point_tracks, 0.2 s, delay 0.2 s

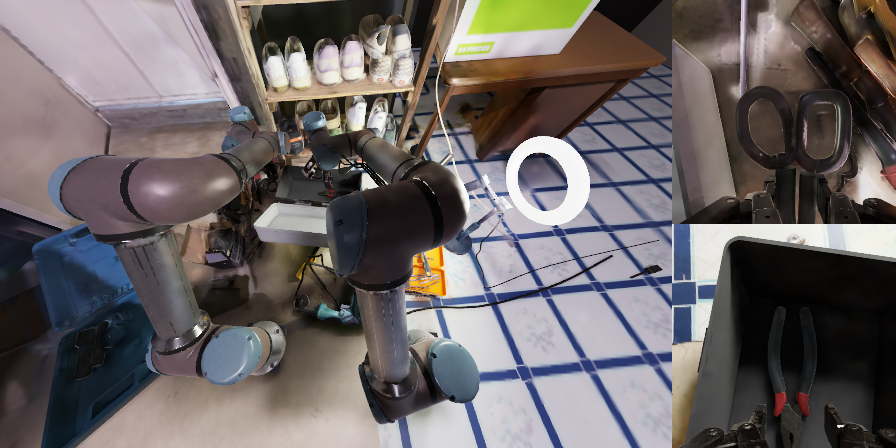R -26 -188 872, 14 47 87, 0 88 -47, 51. L -315 -238 935, 9 50 86, -93 -26 25, 36. Camera 770, -3 -47 -88
0: (325.4, 164.2, 0.767)
1: (330.4, 177.7, 0.888)
2: (330.3, 189.6, 0.855)
10: (262.3, 156.7, 0.832)
11: (267.9, 175.0, 0.942)
12: (277.5, 177.3, 0.928)

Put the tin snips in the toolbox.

0: (324.7, 158.7, 0.742)
1: (330.1, 172.3, 0.866)
2: (329.9, 186.5, 0.827)
10: (259.4, 149.6, 0.796)
11: (268.7, 170.1, 0.903)
12: (272.3, 170.9, 0.898)
